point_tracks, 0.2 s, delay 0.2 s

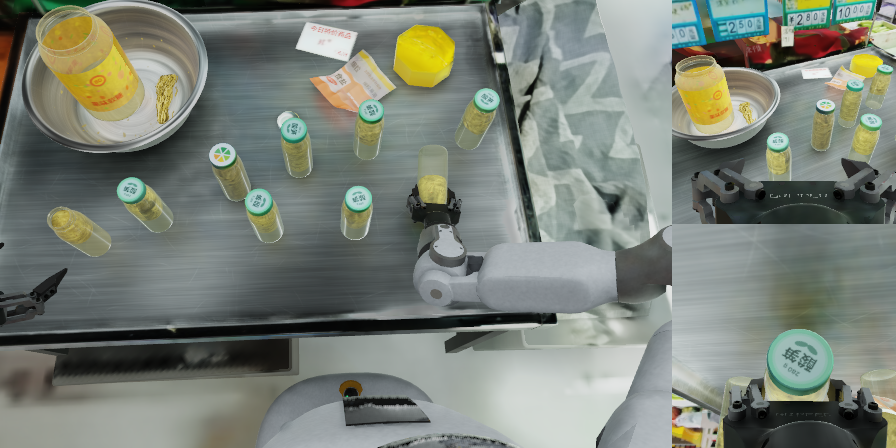R 203 -74 1052, 8 -55 83, -100 -8 4, 62. L -425 45 698, 28 -52 80, 93 34 -11, 102. Camera 1015, 0 -34 -94
0: (436.6, 219.7, 0.953)
1: (451.1, 190.7, 1.051)
2: (412.4, 187.6, 1.054)
10: (-41.3, 312.4, 0.602)
11: (72.8, 270.8, 0.692)
12: (-2.2, 240.7, 0.705)

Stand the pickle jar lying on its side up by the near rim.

0: (436.7, 216.7, 0.946)
1: (441.4, 186.5, 1.044)
2: (421.8, 184.8, 1.045)
